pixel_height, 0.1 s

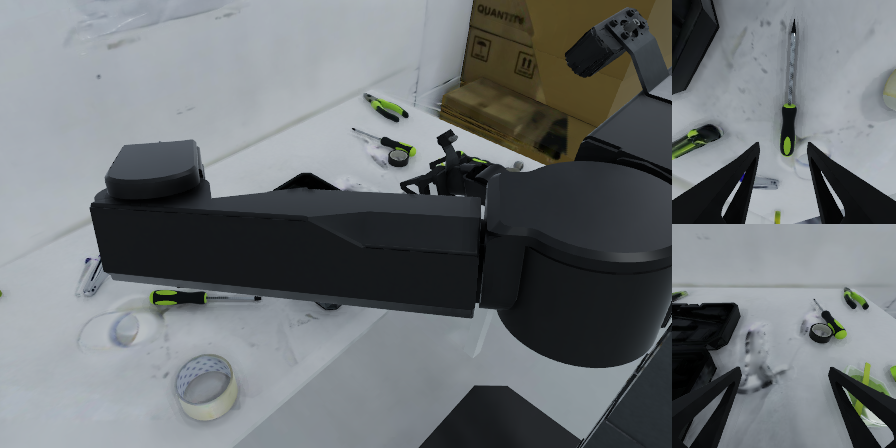R 180 642 870, -66 37 66, 71 0 71, 99. L -263 630 583, 0 100 3, 4 3 -100, 53. Camera 708, 0 67 74, 100 0 0

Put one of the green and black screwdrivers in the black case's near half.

R421176065 L187285047497502499509
